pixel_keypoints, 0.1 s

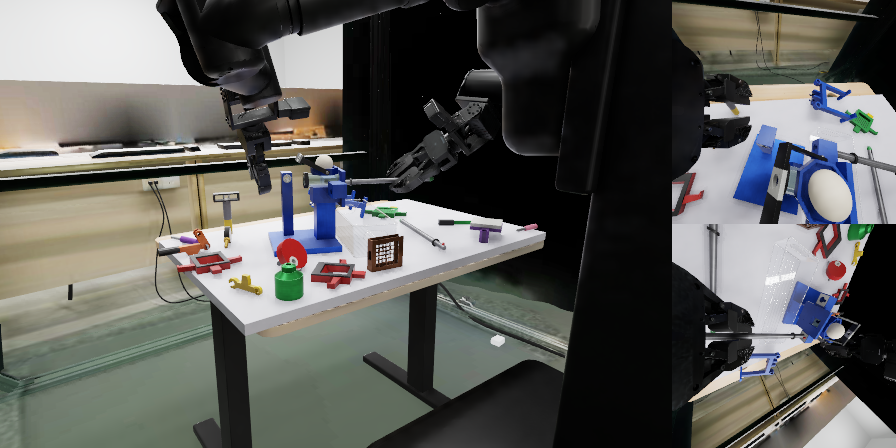R 143 -104 1085, -76 52 39, -19 -76 62, 12. L -181 -96 1039, -3 69 72, 43 66 -61, 23. Camera 313, 0 -96 -26

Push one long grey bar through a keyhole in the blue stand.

R597395501557442502554433495 L419378500428449498422431502
